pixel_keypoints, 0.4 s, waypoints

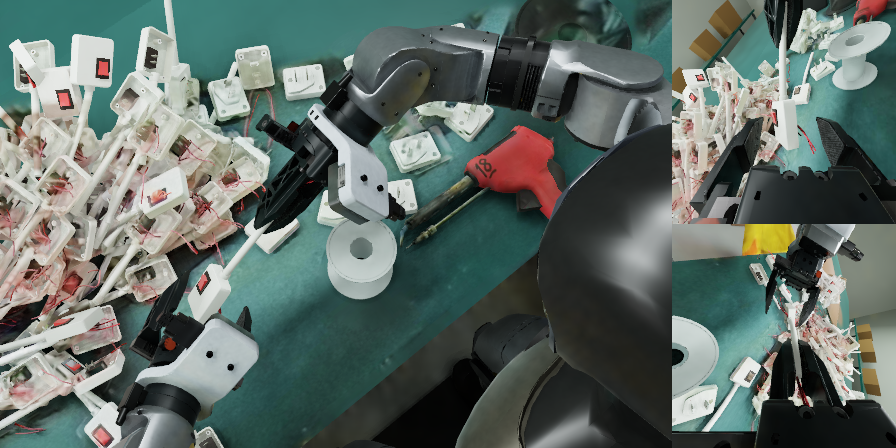R -60 -2 683, -64 73 25, -66 -36 -66, 5. L -108 67 705, 21 -69 69, 77 55 33, 60. Camera 770, -1 -33 -94

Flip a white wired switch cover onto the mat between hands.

R521343505445511489430489520 L329786505418645495341574493
